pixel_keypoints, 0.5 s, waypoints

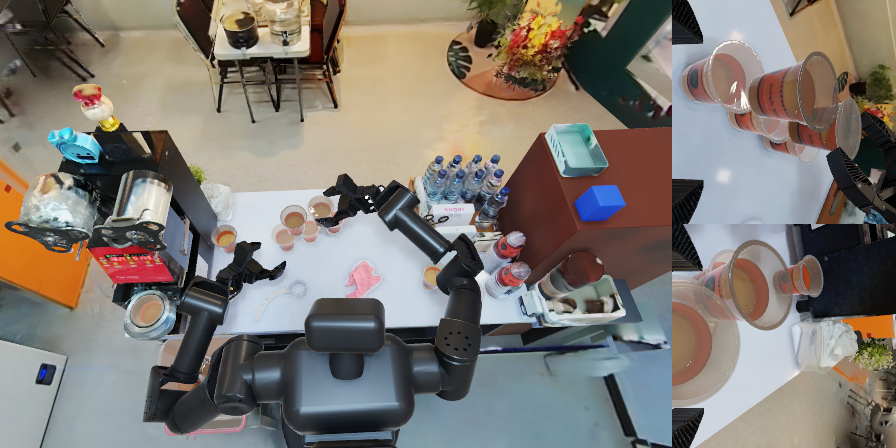R -64 -56 1327, -81 11 57, 22 -86 47, 105. L -214 101 1282, 51 -33 79, 79 54 -29, 105. Camera 1328, 0 -47 -88

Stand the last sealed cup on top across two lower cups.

R529461448495489452502448449 L415565500
